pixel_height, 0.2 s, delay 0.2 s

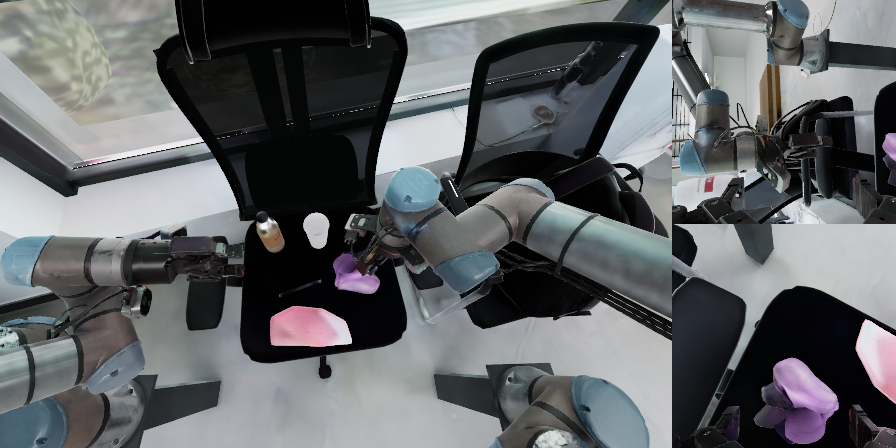R 117 634 231, 0 100 -1, -82 0 -57, 88. L -167 466 169, 96 26 10, -26 97 -3, 87. Camera 950, 0 88 47, 100 0 0

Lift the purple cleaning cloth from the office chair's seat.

R362265190 L244261484500500500501
